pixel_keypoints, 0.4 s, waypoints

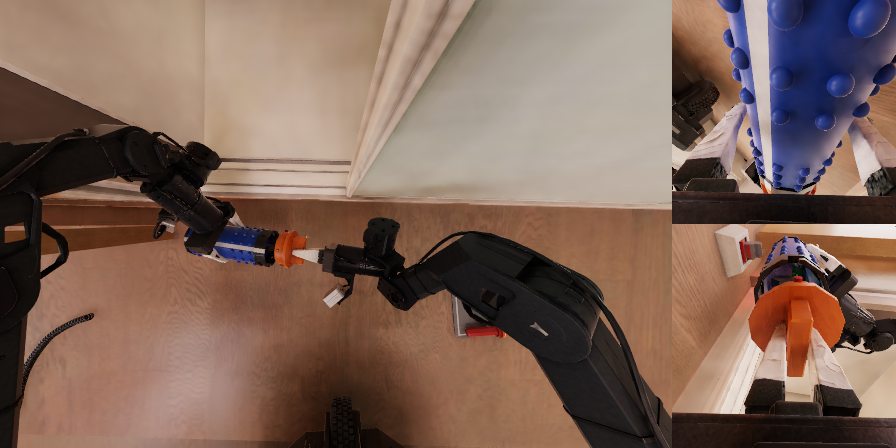R -79 61 448, -98 -13 14, -14 2 -99, 15. L -238 40 466, 17 55 81, 16 -83 53, 77. Camera 605, 0 3 -100

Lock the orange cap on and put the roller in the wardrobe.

R516553498464540480461542513 L360479499403510478393543524
